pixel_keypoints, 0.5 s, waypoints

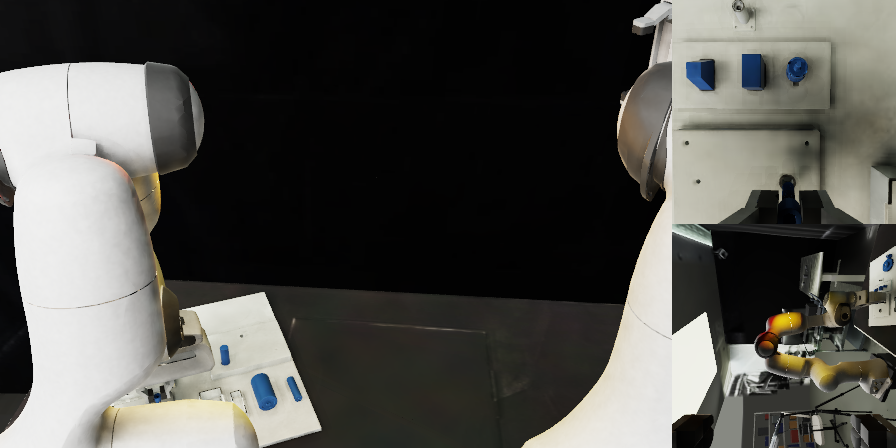R 370 -197 795, -92 29 -25, 10 82 57, 78. L -300 284 1083, 1 85 52, 94 -18 29, 11. Camera 880, 0 -84 -54

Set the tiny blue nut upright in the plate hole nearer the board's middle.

R866229500 L311676501329754500317758503
